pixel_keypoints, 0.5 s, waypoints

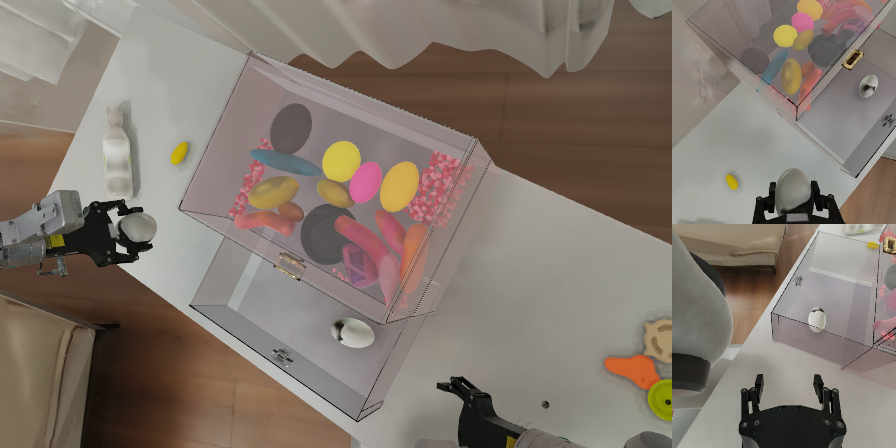R 141 248 700, -48 2 88, 10 -99 7, 68. L -295 9 806, 66 -10 75, 28 95 -12, 49. Camera 847, -37 -11 -92

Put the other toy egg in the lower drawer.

R682837500607844500612734500 L195613350297610371295580364
